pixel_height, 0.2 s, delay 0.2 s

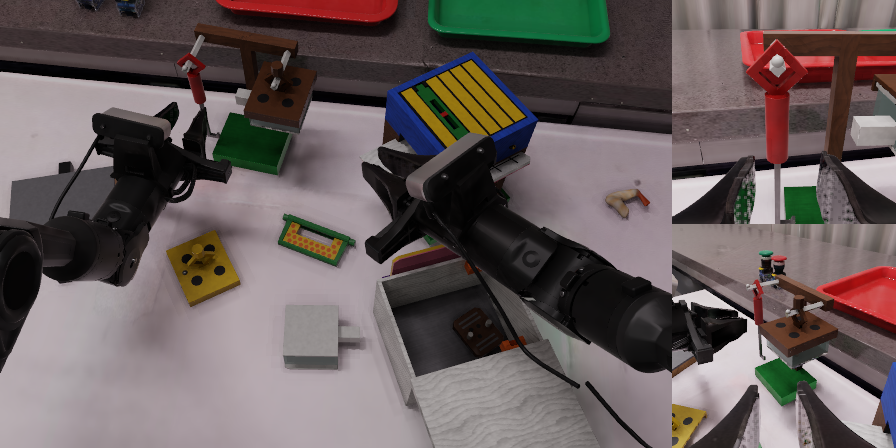R 43 532 386, -68 20 71, 73 1 69, 19. L -179 623 523, 25 14 96, 97 0 -25, 34. Camera 752, 0 86 51, 100 0 0

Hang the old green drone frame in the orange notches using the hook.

R379164219500500500501 L191106126500501500501
